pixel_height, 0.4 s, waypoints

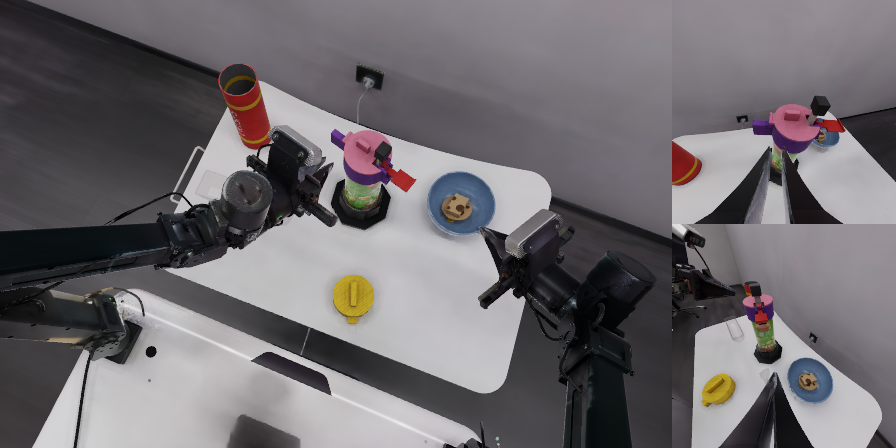R 227 672 197, -57 34 75, 80 1 60, 0. L -18 663 304, 64 35 68, 75 -14 -64, 13. Camera 912, 0 95 30, 100 0 0

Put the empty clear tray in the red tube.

L291171219475475496512
